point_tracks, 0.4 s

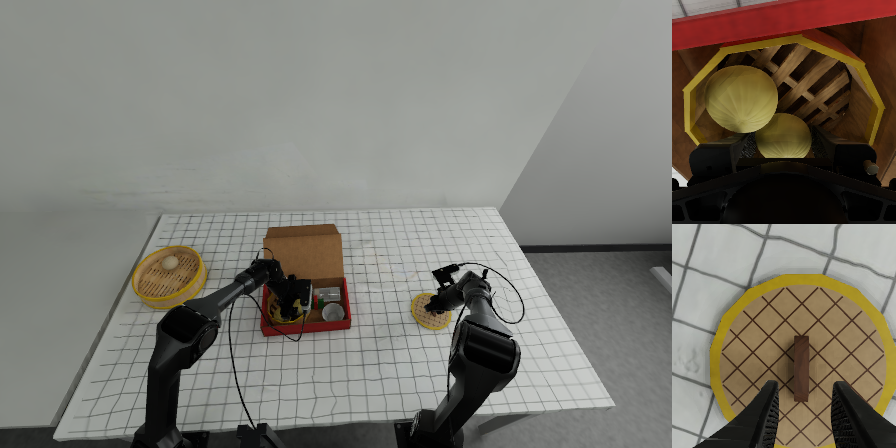R 319 259 936, -13 47 87, 93 -26 27, 27. L -121 268 952, 31 66 68, 4 -73 68, 56. Camera 910, 2 -68 -73
0: (454.7, 296.0, 0.831)
1: (430.3, 308.1, 0.929)
2: (442.8, 303.2, 0.942)
10: (282.5, 287.8, 0.870)
11: (300.0, 296.3, 0.978)
12: (296.9, 318.1, 0.926)

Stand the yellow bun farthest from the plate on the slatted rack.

0: (454.7, 295.9, 0.831)
1: (430.2, 308.1, 0.929)
2: (442.9, 303.0, 0.942)
10: (277.5, 277.9, 0.829)
11: (296.3, 287.3, 0.938)
12: (293.2, 309.8, 0.886)
